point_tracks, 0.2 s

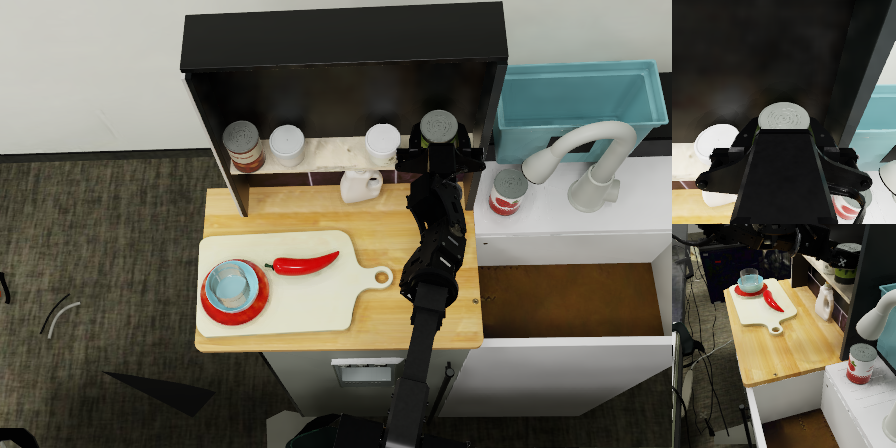R 123 -106 845, 6 -74 66, 100 0 -9, 43. Camera 937, -7 -39 -92
0: (442.3, 209.1, 0.765)
1: (412.1, 136.0, 0.848)
2: (465.0, 135.6, 0.842)

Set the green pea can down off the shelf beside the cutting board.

0: (435.5, 234.1, 0.758)
1: (428.0, 158.2, 0.839)
2: (445.0, 159.0, 0.837)
